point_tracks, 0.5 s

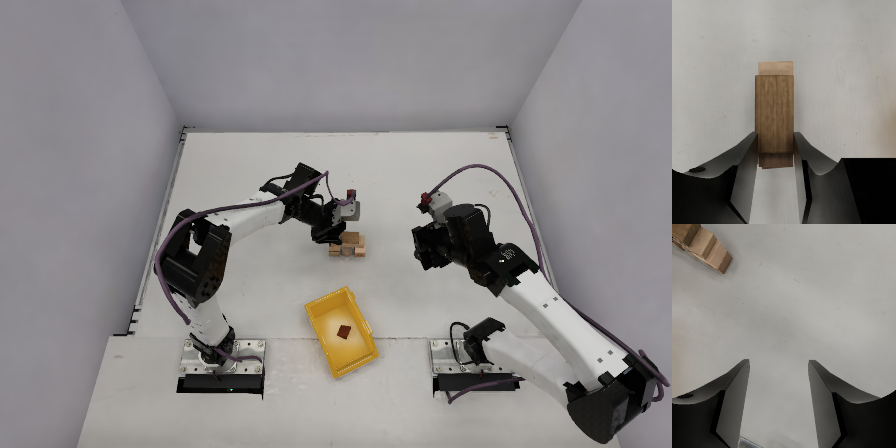R 217 63 882, -33 -17 93, 88 -42 24, 50. L 9 30 981, 76 35 54, -4 86 -50, 29. Camera 963, 0 -50 -87
0: (459.1, 264.4, 0.771)
1: (414.7, 257.0, 0.874)
2: (438.6, 244.2, 0.890)
10: (302.7, 218.9, 0.915)
11: (339.1, 243.4, 0.968)
12: (339.7, 227.1, 0.993)

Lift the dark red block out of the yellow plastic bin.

0: (459.1, 264.4, 0.771)
1: (414.6, 257.1, 0.874)
2: (438.7, 244.2, 0.890)
10: (302.6, 217.5, 0.910)
11: (339.0, 245.8, 0.957)
12: (339.9, 222.7, 0.992)
